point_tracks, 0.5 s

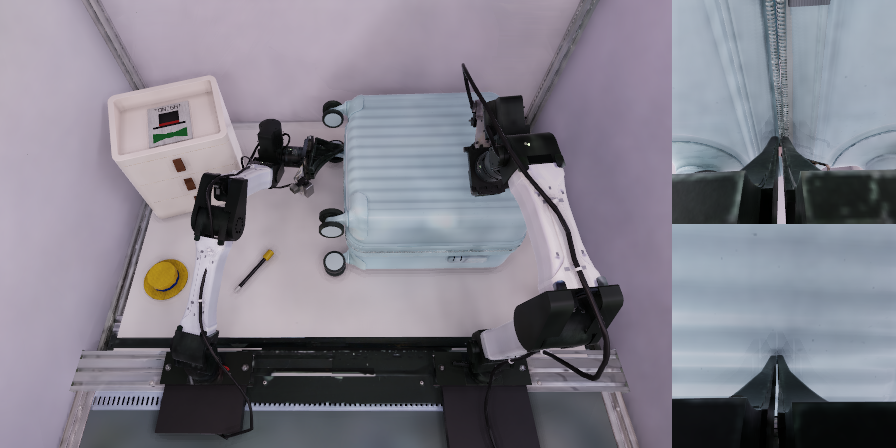R 300 -74 858, 7 -1 100, 99 -10 -7, 0. L 7 -201 1106, 99 8 -7, 2 50 87, 0. Camera 971, -4 -52 -85
0: (497.4, 184.2, 0.738)
1: (473.9, 189.5, 0.859)
2: (483.6, 188.5, 0.857)
10: (294.9, 146.7, 1.115)
11: (338.6, 152.0, 1.115)
12: (338.5, 147.2, 1.098)

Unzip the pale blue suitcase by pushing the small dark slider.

0: (492.5, 190.5, 0.754)
1: (467.5, 201.3, 0.873)
2: (476.9, 200.3, 0.873)
10: (293.7, 146.7, 1.117)
11: (337.4, 152.0, 1.117)
12: (337.3, 147.1, 1.099)
